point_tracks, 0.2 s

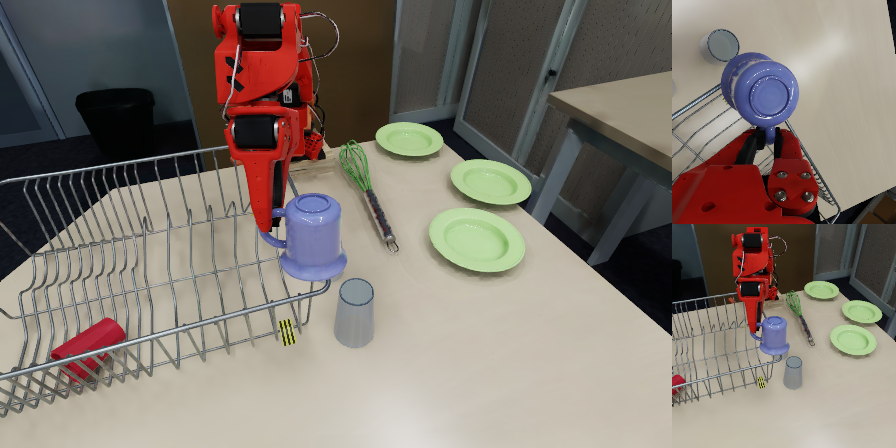R -60 -4 327, 1 98 21, -17 21 -96, 6. Camera 382, 1 -75 -66
0: (256.1, 65.4, 0.302)
1: (269.4, 216.2, 0.340)
2: (258.5, 222.5, 0.314)

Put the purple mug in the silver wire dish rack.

0: (213.8, 70.3, 0.305)
1: (225.0, 219.5, 0.341)
2: (212.9, 224.2, 0.321)
